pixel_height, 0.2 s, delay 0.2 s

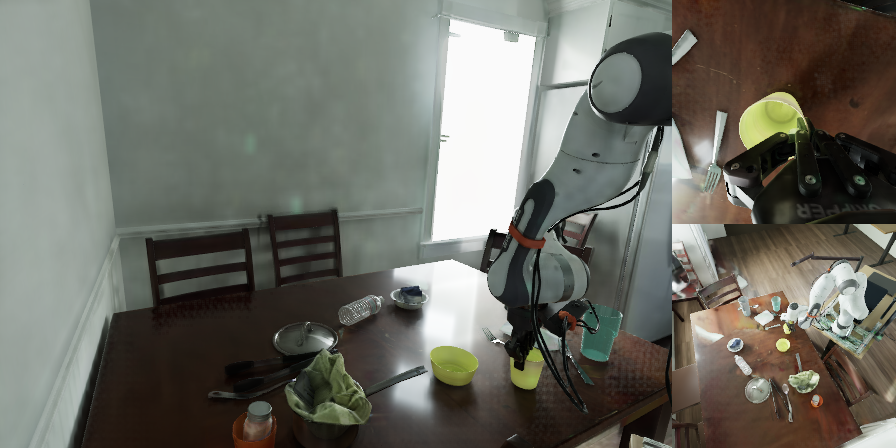R 458 512 789, 9 99 7, -76 11 -64, 5. Camera 580, 1 22 98, 100 -3 0

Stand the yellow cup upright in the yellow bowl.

R521364070500500500495
